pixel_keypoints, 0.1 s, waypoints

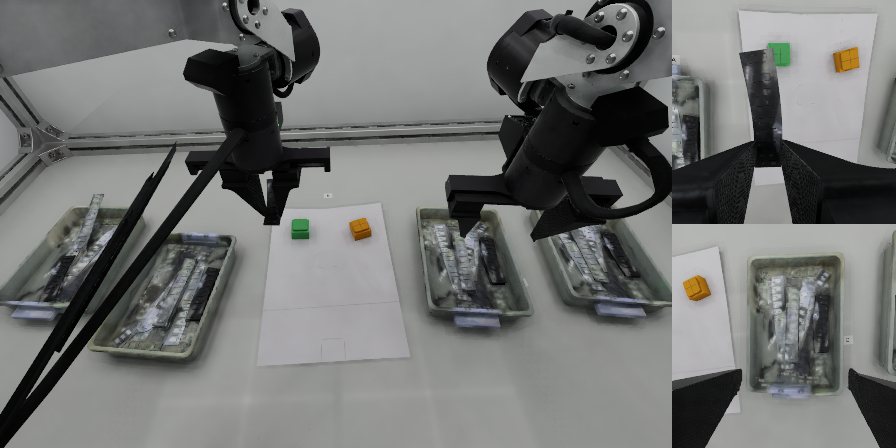R 204 9 408, 4 55 83, 100 4 -7, 87. L -87 -19 443, 3 68 73, 100 -2 -2, 21. Camera 456, -3 -68 -73

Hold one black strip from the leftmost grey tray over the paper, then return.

R711410498617507499709513498 L434350475462471479440470484
